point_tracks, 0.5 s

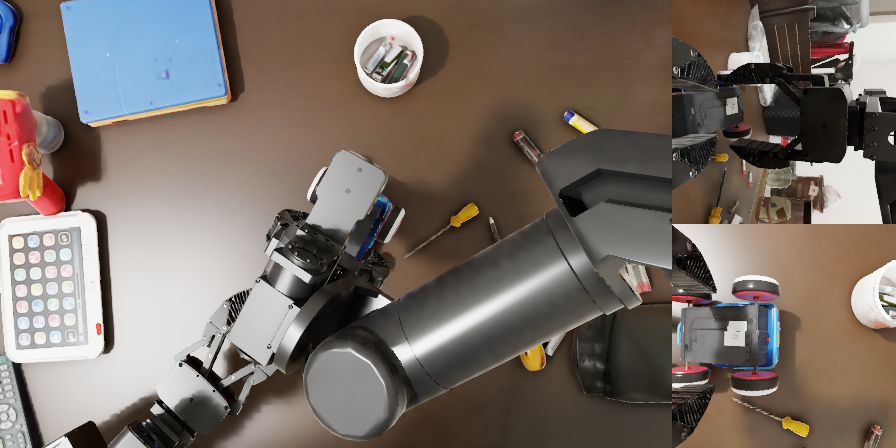R 2 21 765, 19 -18 97, 87 49 -8, 80. L -69 96 755, 67 -74 4, 74 67 -7, 39. Camera 857, -8 -2 -100
0: (314.3, 266.9, 0.649)
1: (299.9, 220.7, 0.769)
2: (375.4, 263.4, 0.761)
10: (203.9, 387.4, 0.750)
11: (294.6, 326.2, 0.753)
12: (256.6, 291.0, 0.757)

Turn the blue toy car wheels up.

0: (316.3, 259.5, 0.669)
1: (304.5, 216.4, 0.788)
2: (373.2, 255.0, 0.781)
10: (204.6, 388.0, 0.749)
11: (295.5, 326.8, 0.751)
12: (257.0, 291.2, 0.756)
